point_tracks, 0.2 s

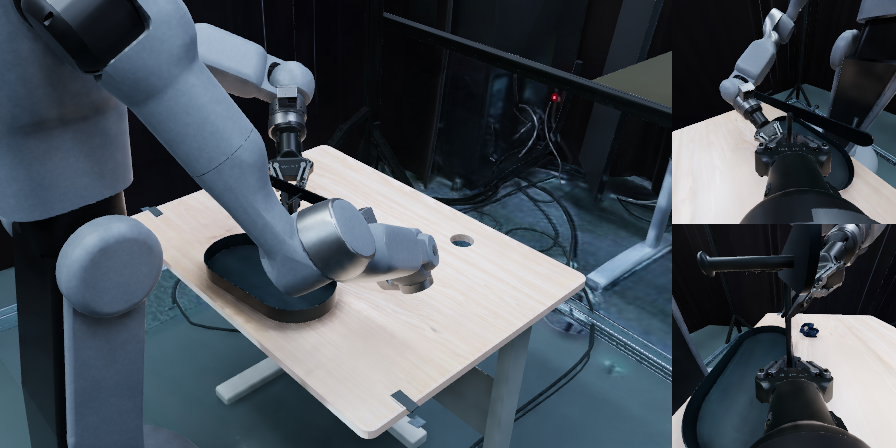R -81 69 1368, -68 5 74, 66 -40 63, 15. L -84 -17 1307, 6 90 -43, -100 4 -5, 11. Camera 816, 0 -85 -53
0: (335.7, 258.5, 1.279)
1: (288.2, 263.0, 1.356)
2: (300.8, 255.3, 1.379)
10: (289.6, 160.2, 1.359)
11: (282.9, 215.5, 1.307)
12: (299.7, 214.9, 1.308)

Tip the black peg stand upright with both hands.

0: (335.2, 259.7, 1.281)
1: (290.4, 261.9, 1.363)
2: (297.6, 257.6, 1.376)
10: (288.3, 163.4, 1.362)
11: (284.6, 218.7, 1.310)
12: (295.3, 218.3, 1.311)
